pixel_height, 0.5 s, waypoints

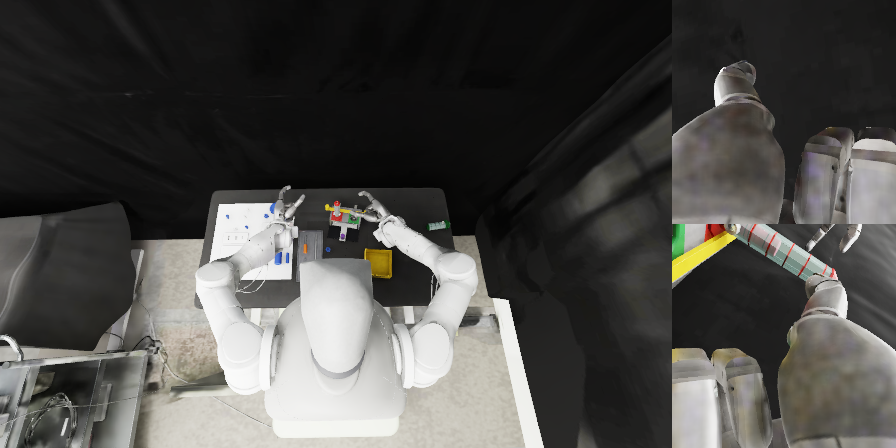R 86 1108 529, -89 38 27, -38 -26 -89, 94, tips -55 -43 200, -57 -153 198, -19 -77 100, 0 -79 94, 19 -84 81. L -172 1077 569, 74 7 67, -62 46 64, 95, tips -58 48 199, -60 159 197, -17 76 101, 2 78 95, 22 81 85. Camera 1268, -1 93 37, 100 1 0

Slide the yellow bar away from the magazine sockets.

R366211127510467434500
